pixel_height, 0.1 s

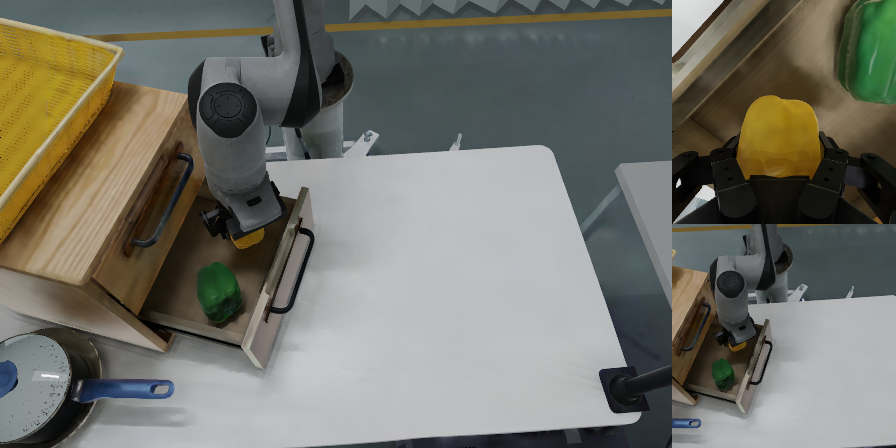R -184 754 409, -14 99 4, -85 -10 -52, 58. Camera 884, -2 88 48, 100 2 0

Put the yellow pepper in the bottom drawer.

R243229113499501500461
